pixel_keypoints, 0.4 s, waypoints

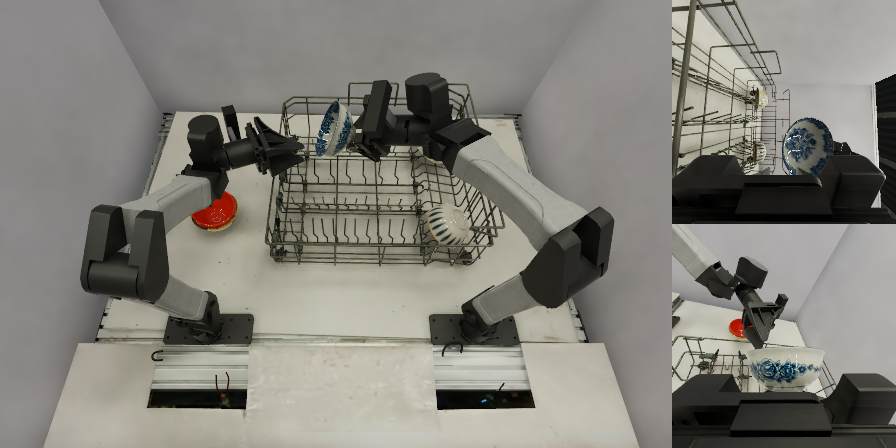R 40 -183 771, -85 -14 51, 22 -97 10, 44. L -81 -152 784, 91 -32 28, 9 -50 -86, 39. Camera 858, 0 -49 -87

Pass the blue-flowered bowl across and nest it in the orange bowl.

R571376504517381508520368503 L409419500463380495463410503
